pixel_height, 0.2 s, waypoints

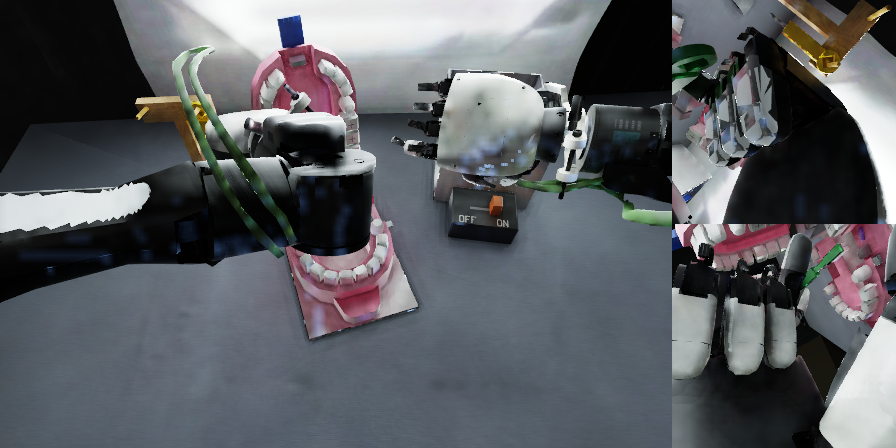R 112 369 364, -34 92 19, 91 37 -20, 54, tips 37 112 71, 39 33 79, 25 72 4, 39 72 -9, 54 69 -26. L -80 394 314, 38 88 27, -51 -4 86, 14, tips 32 -89 66, 31 -50 67, 17 -69 6, 32 -69 -7, 46 -70 -20. Camera 485, -4 81 59, 100 5 0

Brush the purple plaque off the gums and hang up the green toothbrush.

R444158116500500500505t500500500i500501500 L288206092500500500486t499500500i500500500
